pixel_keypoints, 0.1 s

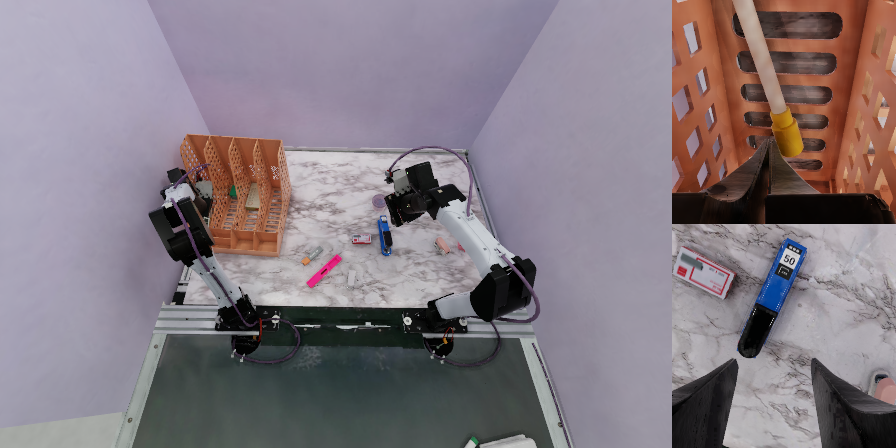R 206 -23 906, -28 3 96, 87 -42 26, 51. L -495 -7 1049, -9 22 97, 99 12 7, 0. Camera 939, 2 -50 -86

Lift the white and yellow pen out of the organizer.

R583486500553497499572482502 L354475463370487468365486468
